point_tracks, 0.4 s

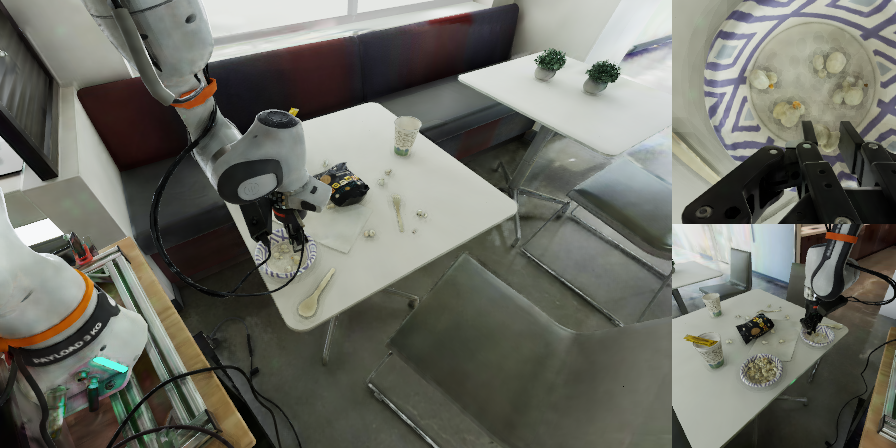R -103 50 762, -2 66 75, -43 -68 59, 24. Camera 646, 1 -66 -75
0: (290.6, 211.0, 0.671)
1: (298.4, 250.4, 0.749)
2: (292.2, 237.8, 0.775)

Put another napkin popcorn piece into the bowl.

0: (289.9, 211.0, 0.669)
1: (298.3, 251.6, 0.745)
2: (291.2, 236.8, 0.775)
